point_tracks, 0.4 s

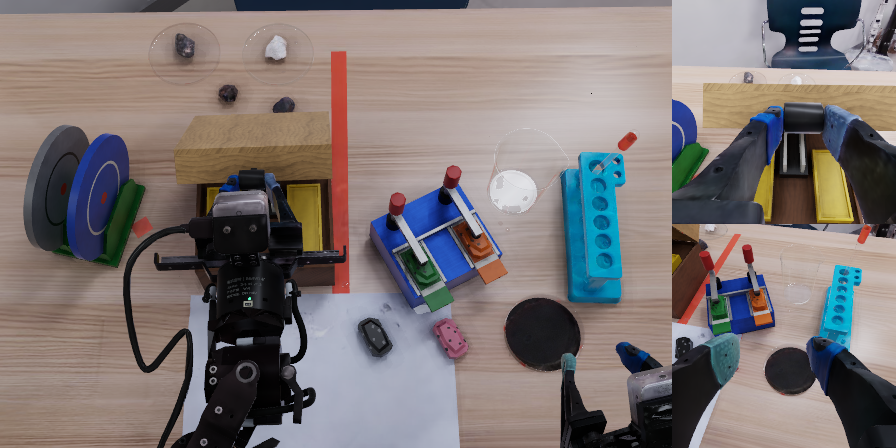R 229 115 717, -19 -71 68, 98 -19 7, 44. L -78 -40 757, -4 -84 53, 100 -4 2, 24. Camera 901, 0 -36 -93
0: (658.4, 480.8, 0.636)
1: (561.5, 362.2, 0.715)
2: (630.9, 347.4, 0.720)
10: (250.5, 295.7, 0.693)
11: (275.8, 179.5, 0.757)
12: (228.4, 181.3, 0.756)

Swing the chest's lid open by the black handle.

0: (658.0, 480.7, 0.636)
1: (560.7, 362.2, 0.715)
2: (631.1, 347.3, 0.720)
10: (247.8, 205.5, 0.685)
11: (272.2, 97.9, 0.751)
12: (229.5, 99.1, 0.751)
